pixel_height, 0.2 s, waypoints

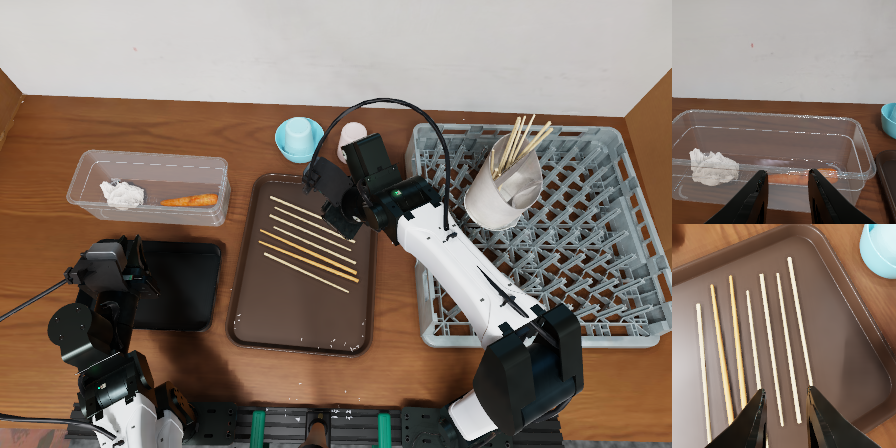R 10 681 358, -45 81 37, 53 -9 84, 18. L -321 652 271, -4 9 99, 100 0 4, 19. Camera 869, 3 90 43, 100 -3 0

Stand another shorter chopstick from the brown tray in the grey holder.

R298221139489498485501 L132243217500500500501
